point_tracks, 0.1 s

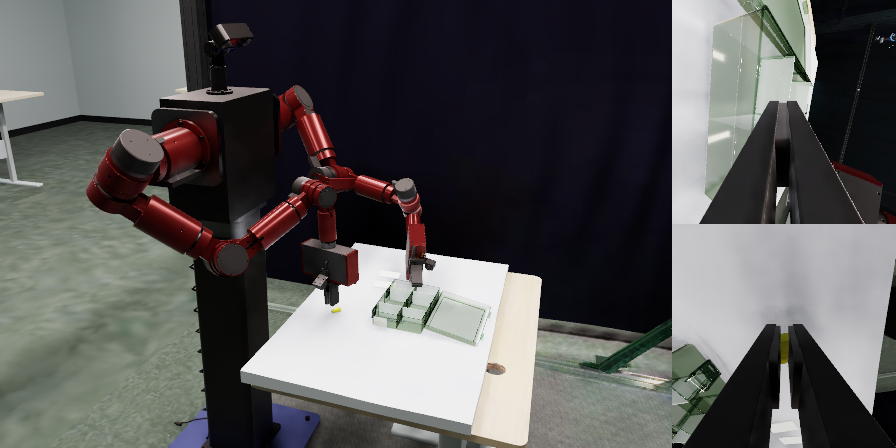R -11 192 1514, 5 94 35, -78 -18 60, 5. L 219 155 1597, -4 71 -70, -2 -70 -71, 0. Camera 748, 0 -94 -34
0: (329.1, 255.9, 1.472)
1: (335.6, 300.1, 1.506)
2: (328.0, 297.6, 1.521)
10: (414.8, 248.3, 1.681)
11: (417.3, 278.9, 1.590)
12: (416.7, 283.6, 1.604)

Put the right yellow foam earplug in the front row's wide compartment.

0: (334.4, 243.2, 1.463)
1: (345.6, 286.7, 1.498)
2: (337.8, 285.5, 1.511)
10: (414.8, 248.3, 1.681)
11: (417.2, 278.9, 1.590)
12: (416.7, 283.5, 1.604)
